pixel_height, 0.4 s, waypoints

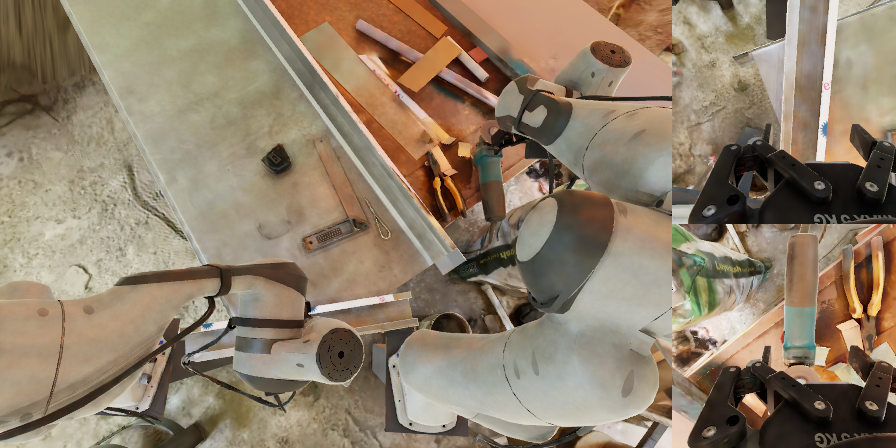R 452 818 433, 0 100 0, -100 0 3, 87. L -76 824 -12, -24 97 6, -19 -11 97, 88. Camera 955, 0 96 28, 100 0 0

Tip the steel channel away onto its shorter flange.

R513152138500500500501 L303349118499506504501
